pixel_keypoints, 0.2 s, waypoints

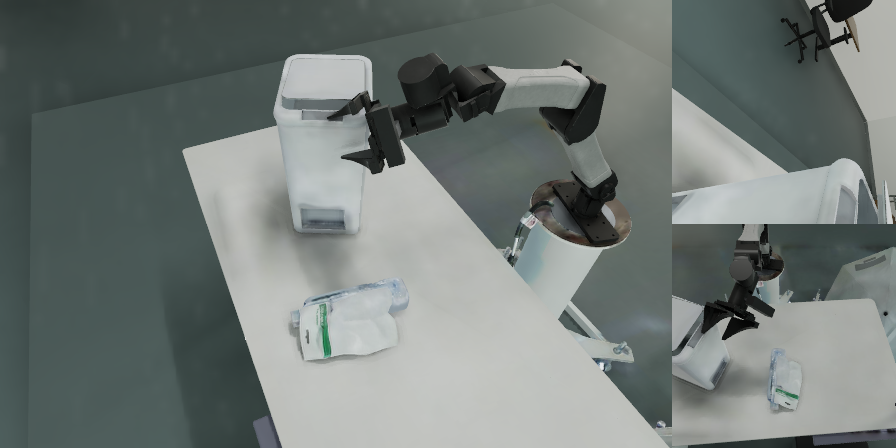R 8 -162 867, -92 22 32, -33 -89 -33, 74. Camera 842, 0 -68 -73

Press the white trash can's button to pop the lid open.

R565343507509406501494333501
